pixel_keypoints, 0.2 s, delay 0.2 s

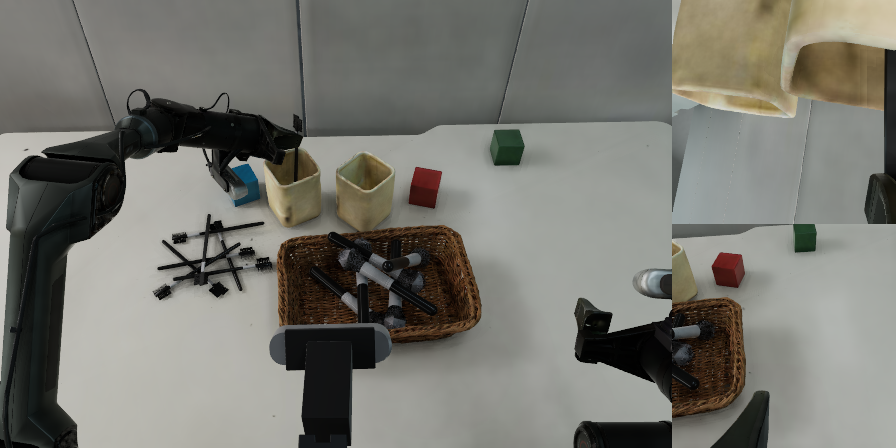R 310 93 645, 2 -31 95, 100 7 0, 101. L -74 -138 1030, 77 2 63, -54 -52 67, 4. Camera 834, 0 -66 -75

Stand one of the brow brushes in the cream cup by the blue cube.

R856729500 L390369508451378506457385509
